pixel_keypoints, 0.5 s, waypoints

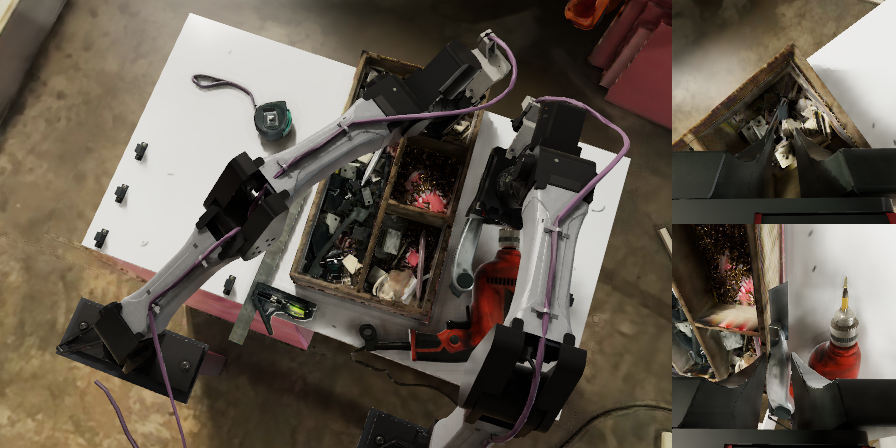R 217 -18 1028, -19 -1 98, 92 34 18, 25. L 185 -184 1134, 53 -19 83, 58 80 -18, 21. Camera 1112, 0 -23 -97

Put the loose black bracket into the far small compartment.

R678481500637479502649486498 L539331442583344447571316446
